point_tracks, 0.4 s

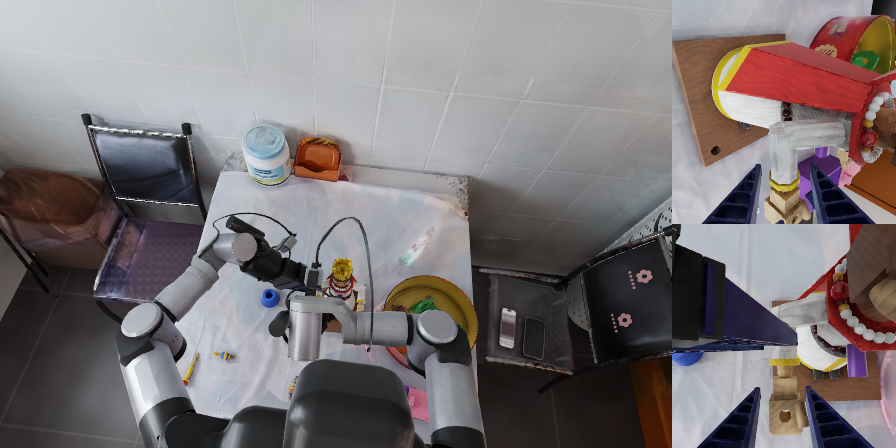R -54 215 1139, 3 -5 100, 100 9 -2, 35. L -59 181 1167, 69 41 60, 72 -28 -64, 37. Camera 1264, 2 -49 -87
0: (312.6, 314.9, 1.019)
1: (306.2, 302.1, 1.140)
2: (326.3, 304.1, 1.138)
10: (281.6, 274.5, 1.096)
11: (321.8, 287.3, 1.149)
12: (307.8, 291.0, 1.185)

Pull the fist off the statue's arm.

0: (313.4, 313.5, 1.029)
1: (307.0, 301.0, 1.150)
2: (327.2, 303.0, 1.148)
10: (284.7, 275.9, 1.102)
11: (324.5, 288.5, 1.156)
12: (310.2, 292.2, 1.193)
